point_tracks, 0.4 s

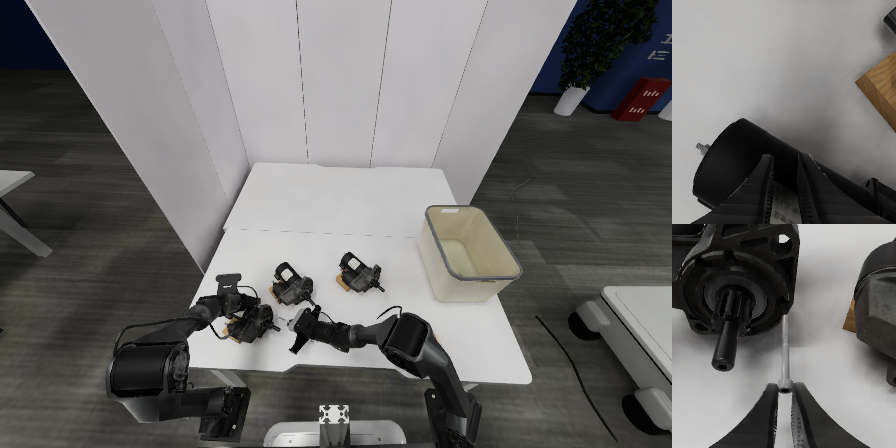R -150 342 863, -77 9 63, 45 -64 63, 7. L -328 266 872, -6 25 97, 100 -4 7, 13. Camera 913, 2 -69 -72
0: (317.3, 330.5, 0.787)
1: (289.6, 327.8, 0.855)
2: (294.1, 320.8, 0.872)
10: (228.4, 303.4, 0.755)
11: (245.7, 301.1, 0.873)
12: (235.8, 301.7, 0.870)

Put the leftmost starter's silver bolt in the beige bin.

0: (327.5, 323.5, 0.756)
1: (301.0, 320.2, 0.834)
2: (304.4, 315.0, 0.845)
10: (228.4, 305.1, 0.757)
11: (245.6, 303.8, 0.873)
12: (236.0, 304.4, 0.871)
